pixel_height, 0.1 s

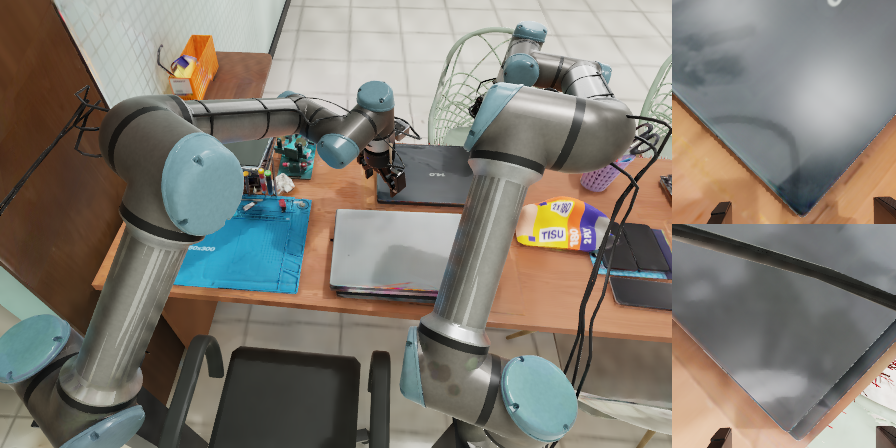R 449 824 971, -6 100 -7, -67 1 75, 87. L 120 822 775, 13 99 11, 67 0 -74, 86. Camera 887, 0 79 62, 100 0 0

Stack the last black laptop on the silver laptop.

R488140053500500500501 L381188057500500500499
